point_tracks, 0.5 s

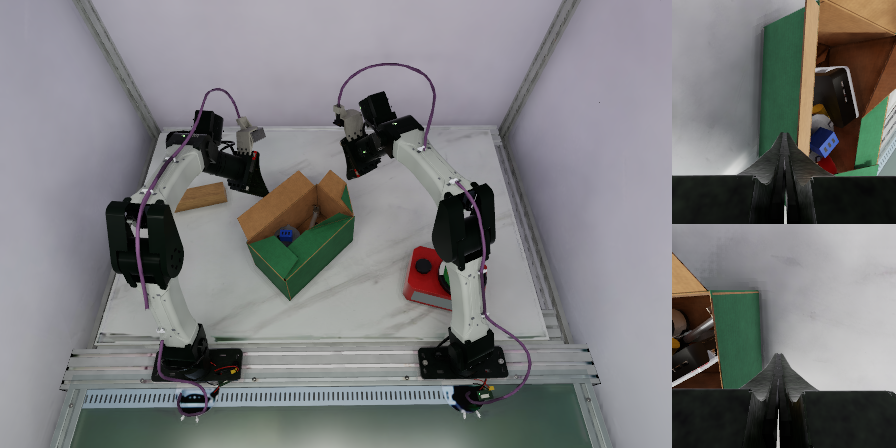R 34 -131 1012, -54 13 83, 72 -45 53, 0. L -177 -82 975, 70 15 69, 67 18 -72, 0. Camera 960, 0 -51 -86
0: (377.8, 161.5, 0.912)
1: (346.3, 175.3, 1.006)
2: (351.6, 172.3, 1.017)
10: (222.2, 180.5, 0.892)
11: (267.6, 192.1, 0.968)
12: (263.3, 191.1, 0.982)

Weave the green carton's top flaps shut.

10: (237.5, 190.3, 0.860)
11: (283.1, 201.9, 0.936)
12: (278.3, 200.8, 0.951)
